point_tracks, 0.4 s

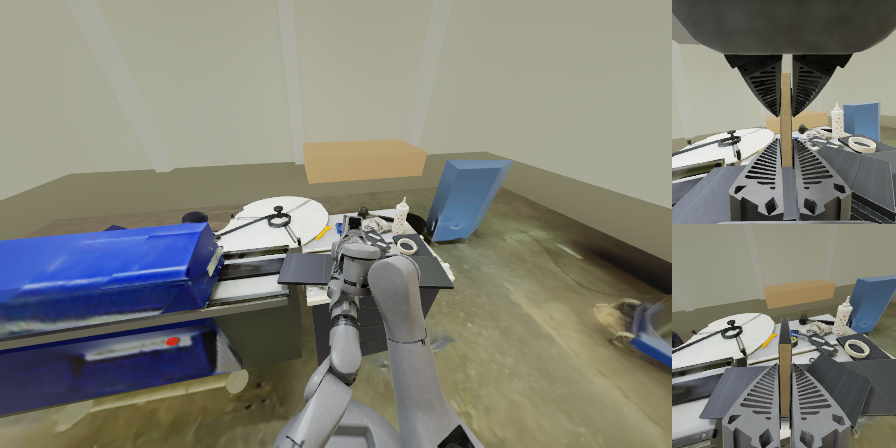R 35 69 689, -3 -3 100, 99 10 3, 20. L 29 128 713, 3 -55 84, 99 10 3, 21. Base. Camera 682, 1 -82 -57
0: (348.9, 248.5, 0.569)
1: (340.1, 242.8, 0.688)
2: (351.4, 243.9, 0.689)
10: (344.0, 285.1, 0.612)
11: (349.4, 259.2, 0.713)
12: (338.3, 258.2, 0.712)
base: (0.000, 0.000, 0.000)

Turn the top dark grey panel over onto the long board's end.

0: (348.9, 248.6, 0.568)
1: (337.2, 242.6, 0.687)
2: (353.9, 244.2, 0.689)
10: (344.3, 284.9, 0.612)
11: (346.8, 258.7, 0.712)
12: (341.4, 258.2, 0.712)
